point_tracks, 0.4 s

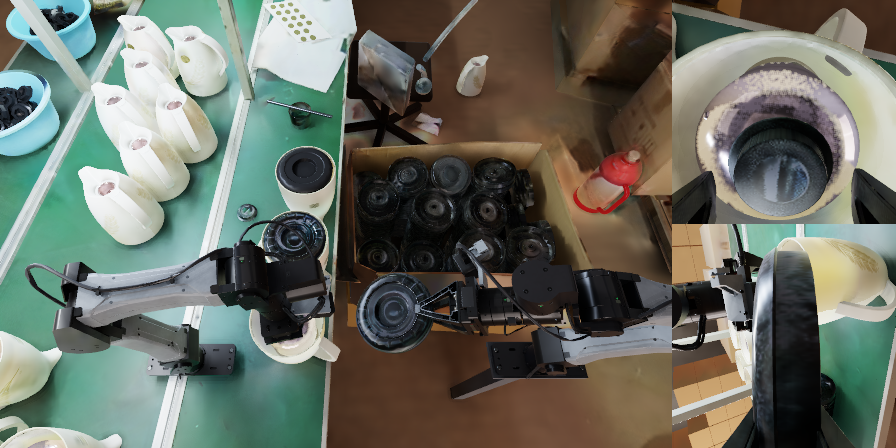R 149 143 633, -88 15 44, 46 48 75, 23. L -93 185 755, 14 47 87, 18 85 -49, 68. Camera 950, -2 -49 -87
0: (504.3, 306.2, 0.580)
1: (422.3, 306.0, 0.617)
2: (429.6, 314.1, 0.649)
10: (271.4, 299.8, 0.650)
11: (291.5, 340.2, 0.733)
12: (286.1, 296.5, 0.776)

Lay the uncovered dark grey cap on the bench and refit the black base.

0: (504.3, 306.2, 0.580)
1: (423.2, 307.0, 0.621)
2: (428.8, 313.2, 0.645)
10: (272.6, 301.8, 0.659)
11: (290.8, 341.3, 0.743)
12: (285.2, 298.3, 0.786)
